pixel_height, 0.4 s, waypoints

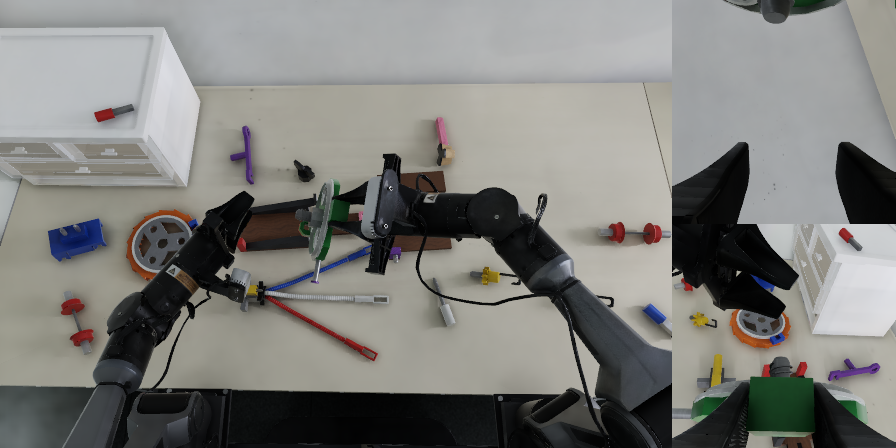R -22 663 282, -86 45 23, 17 -17 97, 30. L -171 706 311, 55 15 82, -25 97 -1, 45. Camera 989, -4 93 37, 100 4 0

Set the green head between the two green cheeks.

R340213326500500500470 L277240278516539510501
